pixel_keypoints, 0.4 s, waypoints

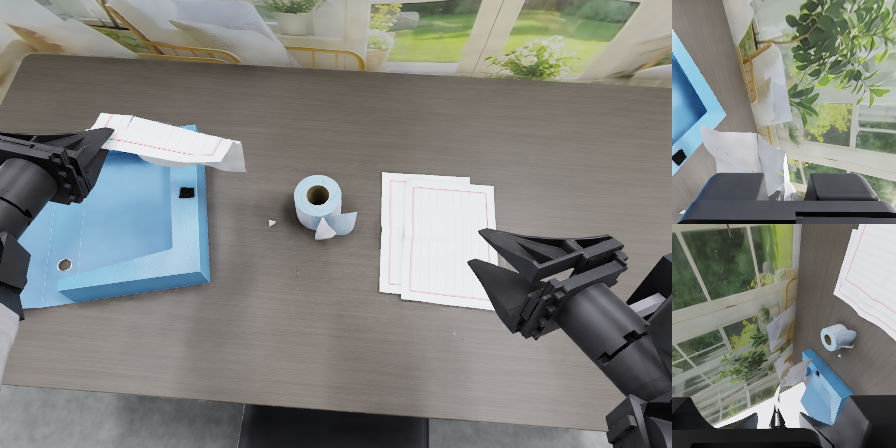R 157 31 457, -40 -63 66, -4 74 68, 43. L -294 -110 552, 12 -74 66, 17 -64 -75, 7. Camera 749, 0 -43 -90

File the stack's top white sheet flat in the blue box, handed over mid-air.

R732681500655509496639574504 L186474515234363516240382506
